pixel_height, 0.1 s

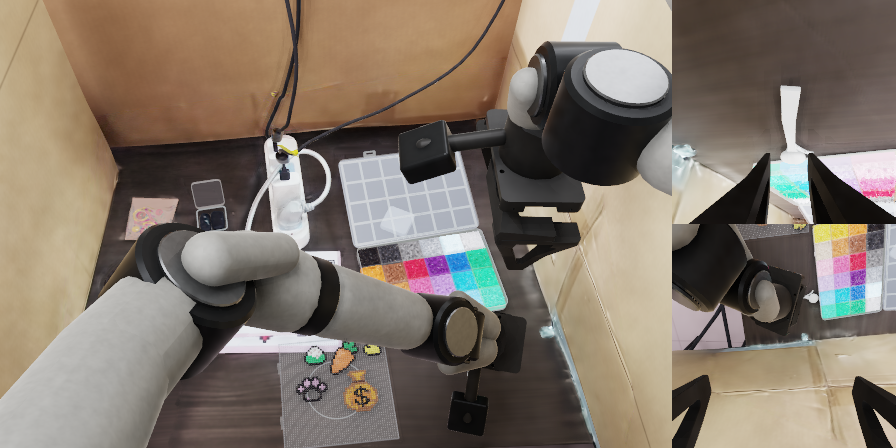R 161 501 350, 0 100 -4, 1 4 100, 89. L 184 795 366, 18 90 40, -97 8 24, 23. Camera 827, 0 82 57, 100 0 0

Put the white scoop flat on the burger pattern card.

L475342026499500500501
